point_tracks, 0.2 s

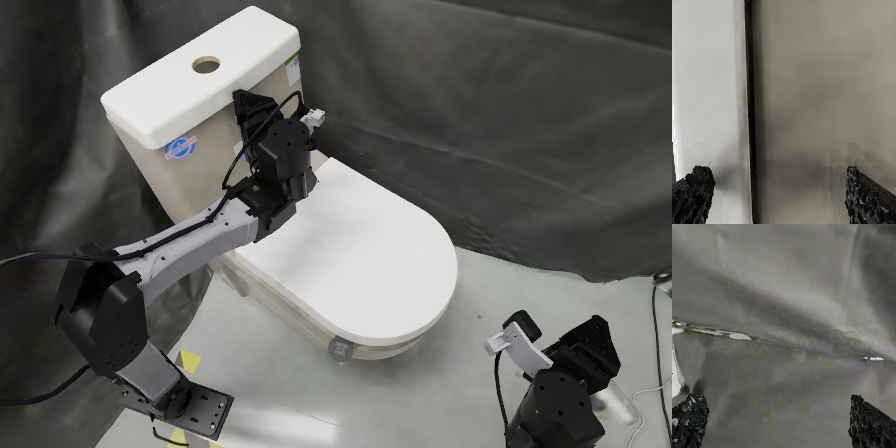R 356 159 584, 65 -56 52, 11 -60 -79, 70. L -160 -196 700, -55 -72 41, -3 52 86, 66. Camera 1156, 2 -50 -86
0: (552.5, 399.5, 0.523)
1: (566.2, 345.7, 0.620)
2: (603.5, 321.3, 0.549)
10: (277.7, 155.9, 0.651)
11: (247.2, 128.4, 0.737)
12: (239.1, 90.5, 0.664)

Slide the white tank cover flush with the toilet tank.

0: (552.4, 399.4, 0.523)
1: (566.3, 345.7, 0.620)
2: (603.5, 321.4, 0.549)
10: (273.9, 152.6, 0.654)
11: (244.5, 125.4, 0.741)
12: (236.2, 87.4, 0.667)
